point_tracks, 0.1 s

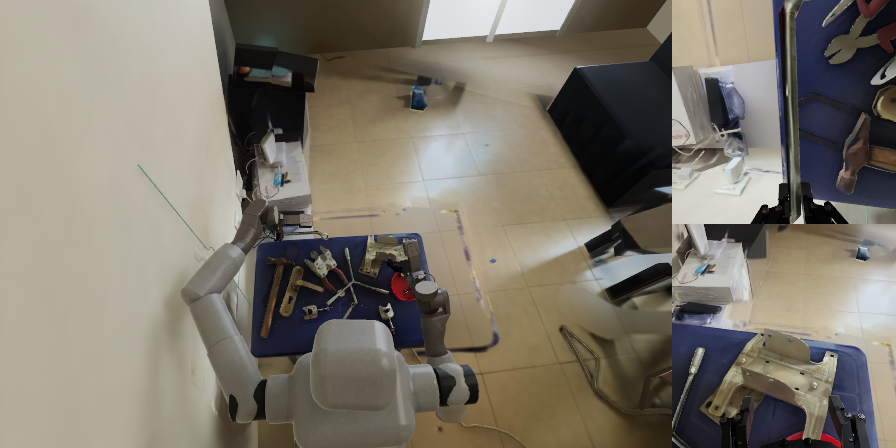R 237 126 1317, -17 -38 91, 97 -20 10, 70. L -216 40 1397, 7 30 95, 6 95 -30, 11. Camera 1348, -2 -51 -86
0: (411.8, 274.4, 1.208)
1: (388.3, 260.5, 1.312)
2: (411.5, 255.4, 1.321)
10: (273.9, 225.3, 1.283)
11: (281.3, 238.0, 1.392)
12: (281.1, 230.5, 1.401)

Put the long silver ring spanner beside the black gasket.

10: (276.4, 231.2, 1.325)
11: (283.0, 240.9, 1.438)
12: (282.2, 236.2, 1.443)
